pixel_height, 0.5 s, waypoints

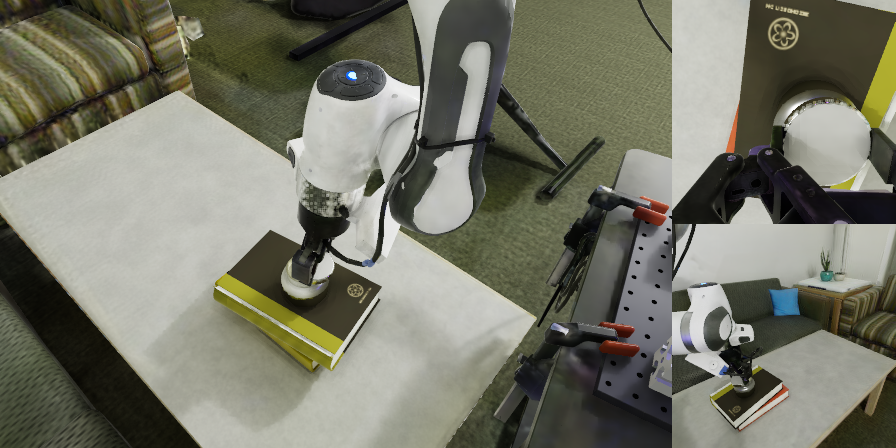R -33 605 455, -14 99 5, -40 -1 -92, 64. Camera 771, 0 75 67, 100 0 0

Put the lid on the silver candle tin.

R303268150500499500460
